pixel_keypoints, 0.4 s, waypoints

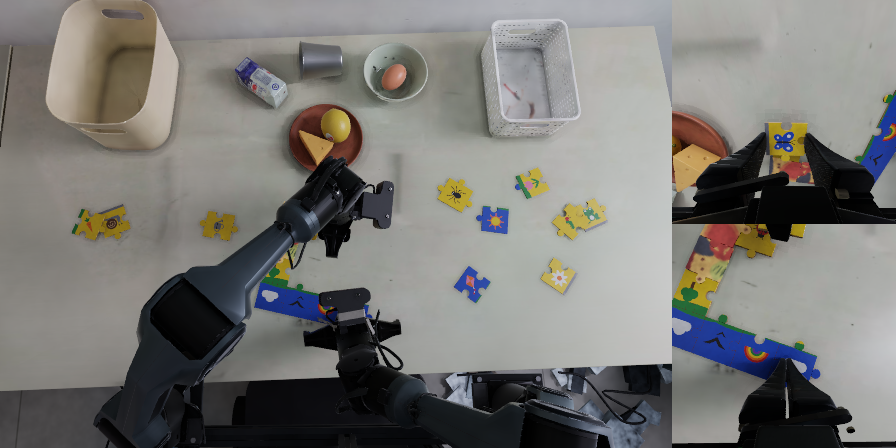R 23 170 801, -6 -19 98, 99 -11 4, 0. L 3 -10 815, 1 20 98, -11 97 -20, 52. Camera 834, 0 -21 -98

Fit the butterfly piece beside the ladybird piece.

R520682505508639505519637504 L509473516504521514512471513
